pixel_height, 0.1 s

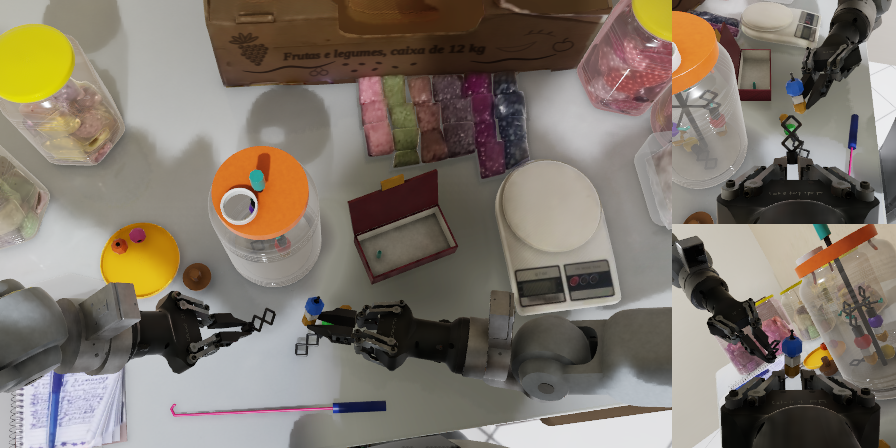R -25 862 163, -98 11 18, 21 48 85, 17. L -117 854 153, 65 74 16, 30 -6 -95, 12. Camera 980, 0 95 33, 100 0 0

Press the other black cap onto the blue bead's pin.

R318322113500501500485 L255330138501490485488
